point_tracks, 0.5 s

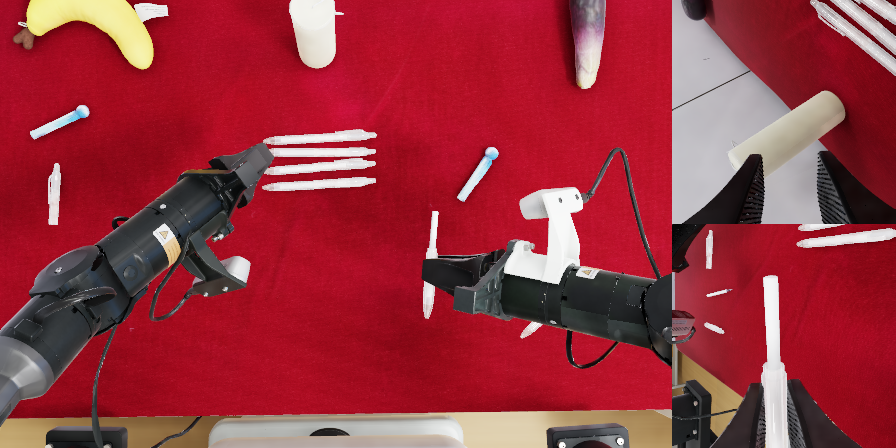R 103 45 646, -78 -14 60, 62 -10 78, 10. L -88 -67 692, 57 -57 59, -60 21 77, 24. Camera 853, -1 -5 -100
0: (557.3, 293.3, 0.574)
1: (431.0, 270.9, 0.635)
2: (445.7, 266.3, 0.658)
10: (173.2, 225.6, 0.620)
11: (243.8, 167.5, 0.709)
12: (264.4, 155.7, 0.674)

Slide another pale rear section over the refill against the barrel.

0: (558.7, 289.0, 0.571)
1: (433.8, 264.4, 0.634)
2: (443.6, 261.5, 0.650)
10: (117.4, 224.5, 0.629)
11: (170.0, 166.3, 0.728)
12: (188.1, 145.4, 0.698)
